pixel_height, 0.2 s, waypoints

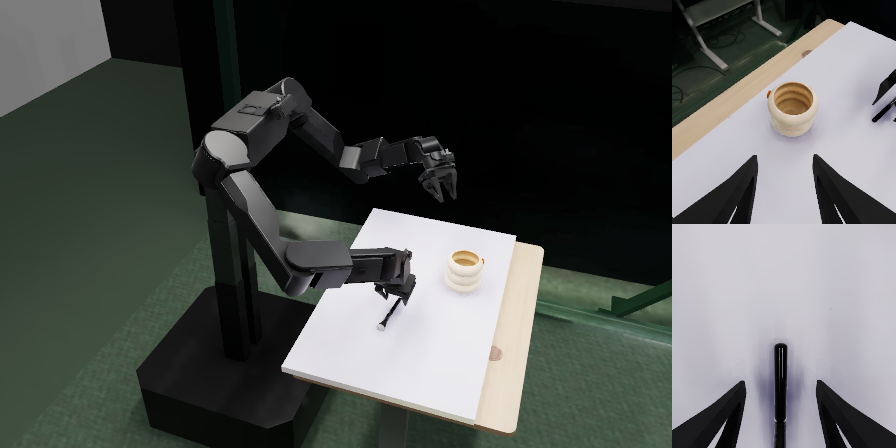R 172 1211 1391, 11 98 19, 90 -2 -44, 55. L 334 1021 1634, 33 60 -72, -91 0 -42, 42. Base. Camera 1242, 0 56 83, 100 0 0

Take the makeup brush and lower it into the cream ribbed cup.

R396300026500500500501 L447197221500500500501 B500500500
